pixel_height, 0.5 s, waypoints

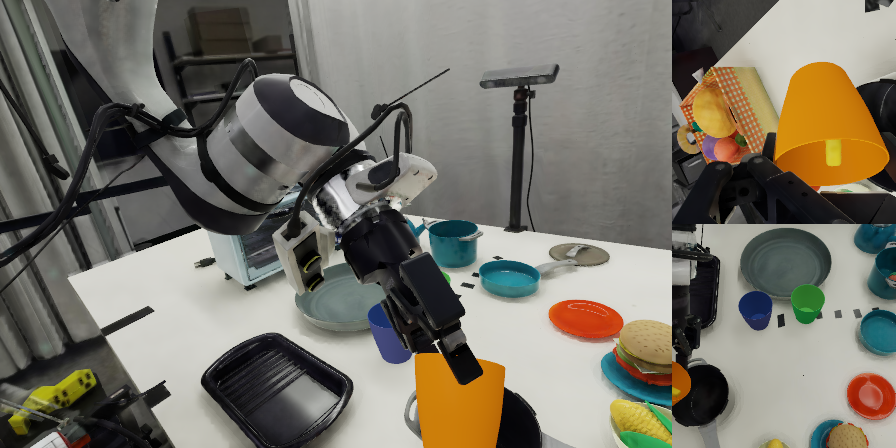R 67 251 258, 32 70 -64, -13 70 70, 77. Camera 414, -5 32 94, 99 16 0

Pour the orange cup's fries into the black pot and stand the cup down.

R476403158489494503461
